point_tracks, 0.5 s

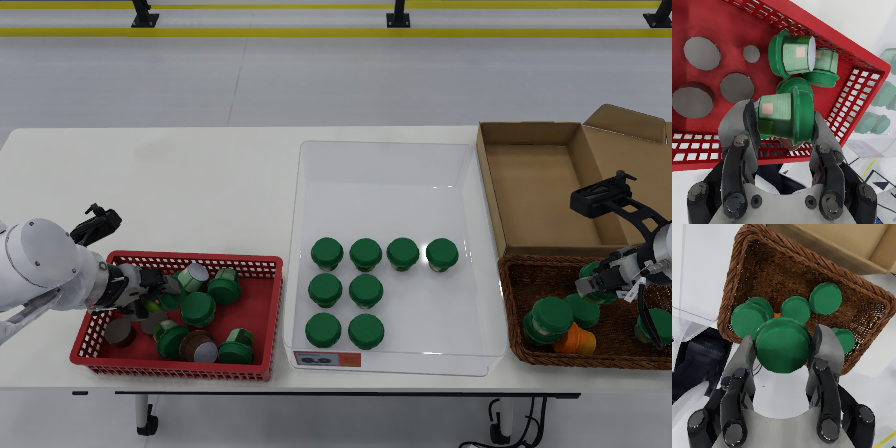R 375 78 674, -11 29 95, 93 -31 20, 59. L -276 110 744, 29 25 93, 89 -44 -16, 54. Camera 773, -2 -57 -82
0: (665.2, 260.5, 0.560)
1: (577.2, 288.3, 0.666)
2: (623.0, 269.6, 0.682)
10: (102.8, 284.5, 0.633)
11: (179.3, 284.5, 0.738)
12: (140.3, 304.0, 0.749)

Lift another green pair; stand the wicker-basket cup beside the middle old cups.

0: (613.0, 245.4, 0.559)
1: (535.7, 275.3, 0.665)
2: (574.4, 257.4, 0.680)
10: (118.6, 275.6, 0.616)
11: (201.1, 281.4, 0.708)
12: (169.4, 295.6, 0.729)
